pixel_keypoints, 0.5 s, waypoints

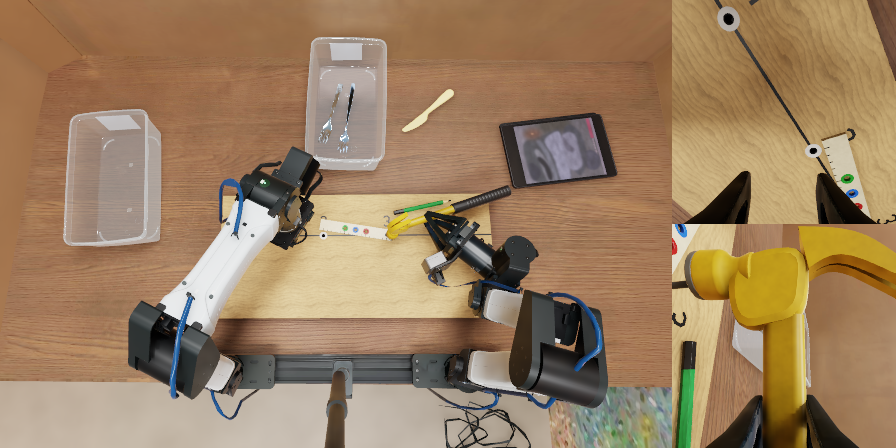R 198 -11 815, -72 -63 30, -4 -39 -92, 22. L -91 7 807, 2 20 98, 52 -84 16, 35. Camera 919, -2 -20 -98

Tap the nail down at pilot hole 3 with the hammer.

R680552418640480422645471449 L448486500463491500451520501
